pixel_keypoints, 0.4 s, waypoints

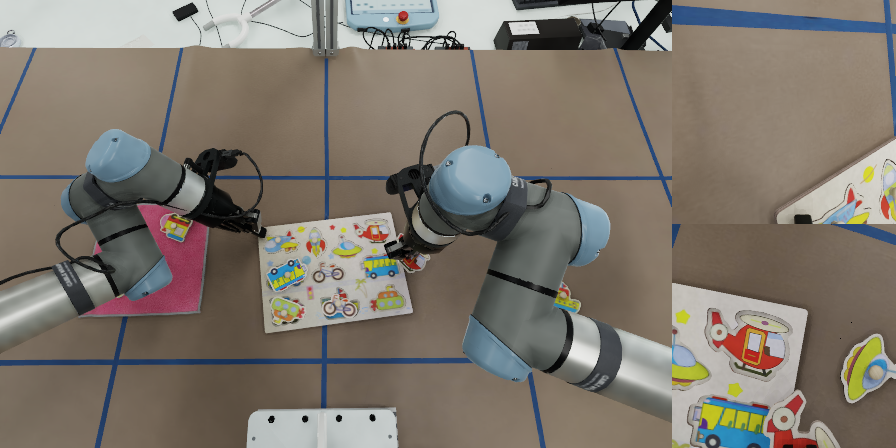R 148 55 653, -1 35 94, 95 -30 11, 12. L -161 17 709, 51 37 77, 85 -6 -53, 0. Camera 692, 1 -35 -94

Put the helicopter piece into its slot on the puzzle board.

R554465548543507538547495542 L381478500428511502423512498
